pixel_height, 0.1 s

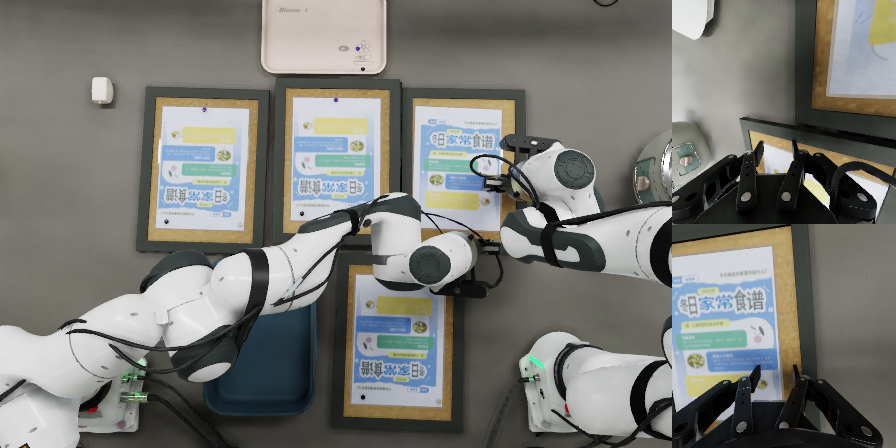R 396 1236 197, -4 100 6, 99 5 -10, 55. L 330 1221 67, 48 87 15, -88 47 5, 50. Camera 1267, 0 100 9, 100 0 0

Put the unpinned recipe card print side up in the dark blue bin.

R500190031500500500499 L476243047
